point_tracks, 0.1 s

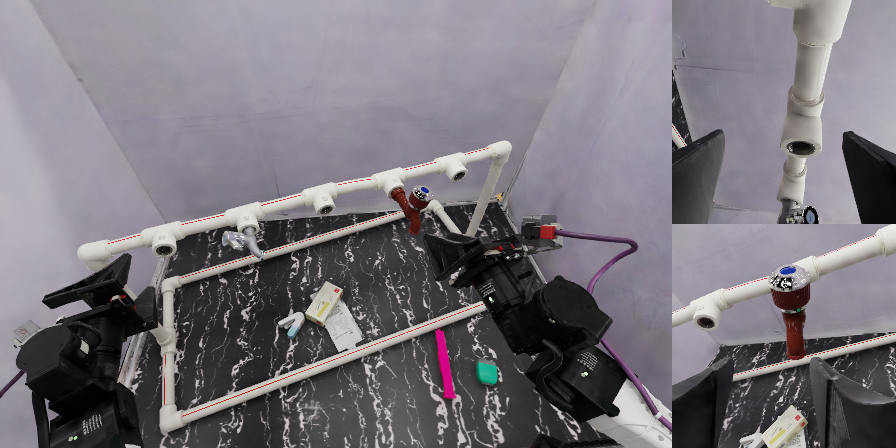R 178 21 556, -33 -81 50, 84 -1 54, 55. L -346 92 574, -33 -62 71, -11 -72 -68, 84. Camera 844, -3 -67 -74
0: (483.7, 304.2, 0.496)
1: (428.3, 237.8, 0.535)
2: (459.0, 236.3, 0.576)
10: (124.9, 338.4, 0.489)
11: (116.2, 257.7, 0.539)
12: (148.0, 295.5, 0.610)

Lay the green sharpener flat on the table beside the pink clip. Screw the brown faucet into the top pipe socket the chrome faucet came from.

0: (476.9, 308.0, 0.513)
1: (421.2, 246.5, 0.563)
2: (452.8, 244.7, 0.600)
10: (120.3, 335.8, 0.478)
11: (109.0, 250.7, 0.517)
12: (140.9, 287.5, 0.595)
